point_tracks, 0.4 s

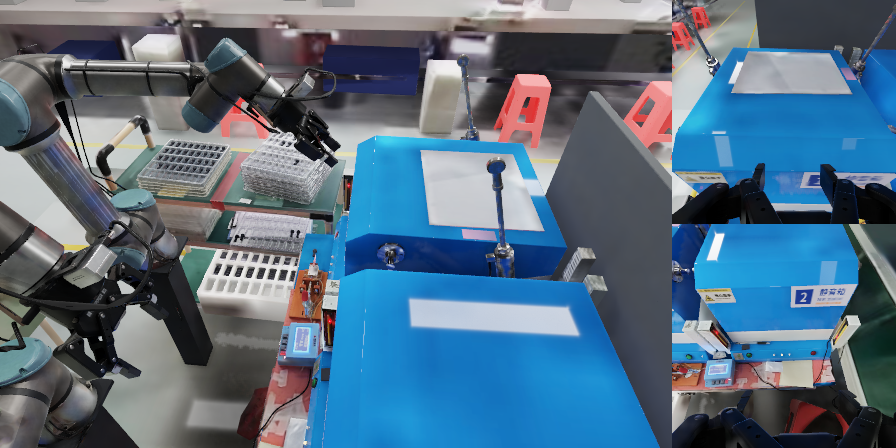R -262 172 584, 51 67 55, -11 68 -73, 88. L -5 -158 933, 71 56 42, -10 67 -74, 60. Camera 944, -1 -74 -67
0: (79.5, 297.0, 0.519)
1: (166.6, 313.4, 0.623)
2: (133.7, 381.3, 0.545)
10: (294.0, 119.1, 0.883)
11: (332.2, 164.4, 0.903)
12: (335.7, 145.2, 0.962)

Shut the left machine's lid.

10: (290.7, 116.0, 0.879)
11: (328.5, 165.1, 0.889)
12: (333.5, 139.4, 0.968)
